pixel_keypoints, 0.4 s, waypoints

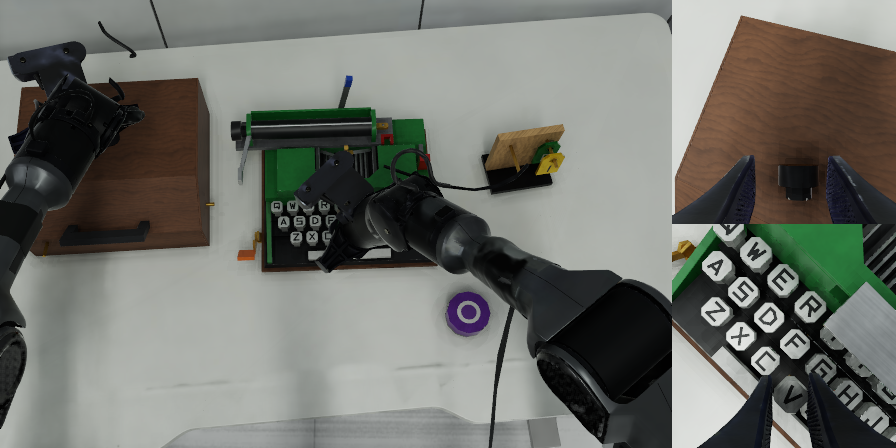R 13 8 943, -27 10 96, 68 -68 27, 16. L -319 -114 894, -36 -5 93, 89 -31 33, 35. Camera 946, 0 -37 -93

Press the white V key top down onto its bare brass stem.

R539496509504519509515504505 L243350500264352501215372499
